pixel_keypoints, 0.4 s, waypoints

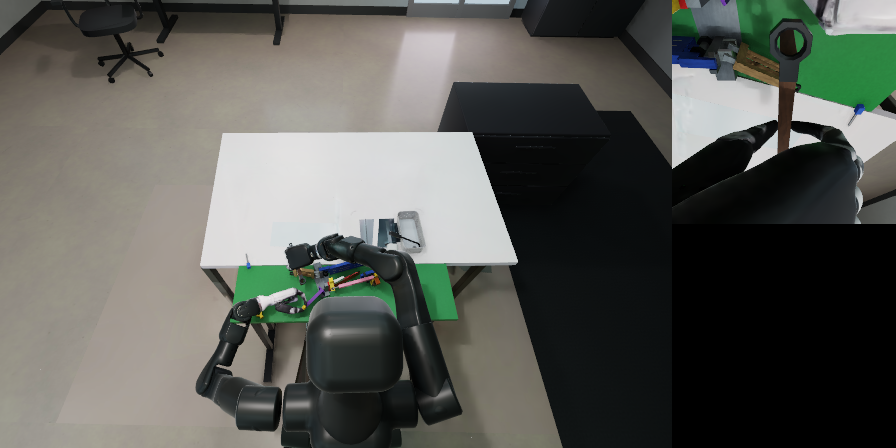R -143 143 1223, -21 20 96, -93 28 -26, 11, tips 3 95 165, 2 129 183, -10 96 122, -27 101 119, -48 106 117. L -113 305 1217, 80 58 14, 48 -77 43, 13, tips -4 107 162, -3 142 170, 7 110 114, 24 113 115, 42 111 114. Camera 1249, 1 -56 -83

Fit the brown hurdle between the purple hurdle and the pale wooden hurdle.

R465554500464557499459560502t500500500 L441596510469619499467627503t500500500
